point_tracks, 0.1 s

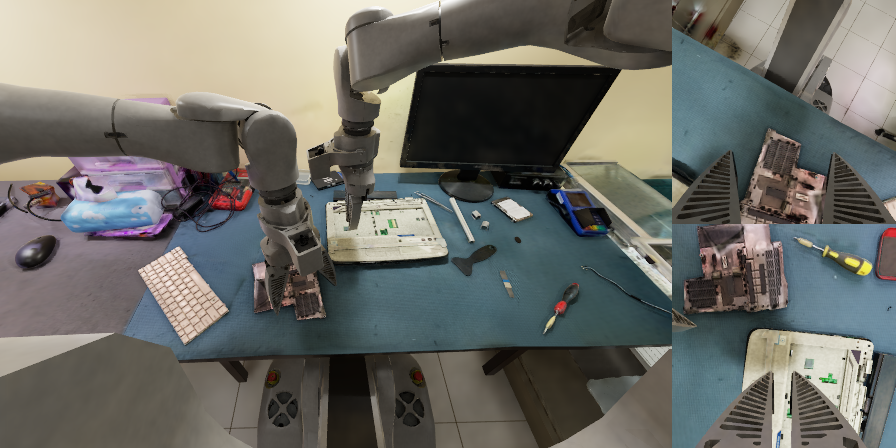R 38 -7 666, 0 70 71, -16 -70 69, 22. L -63 146 563, 10 79 60, -87 36 -34, 119. Base. Head 0 44. Camera 572, -1 -70 -71
0: (353.7, 181.5, 0.581)
1: (353.2, 227.2, 0.652)
2: (349.8, 215.3, 0.681)
10: (294.5, 252.0, 0.491)
11: (273.8, 310.0, 0.539)
12: (334.6, 279.8, 0.587)
base: (0.000, 0.000, 0.000)
head: (0.000, 0.772)

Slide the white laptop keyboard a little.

0: (353.6, 181.5, 0.581)
1: (353.3, 227.4, 0.651)
2: (349.7, 215.2, 0.681)
base: (0.002, 0.010, 0.016)
head: (0.000, 0.770)
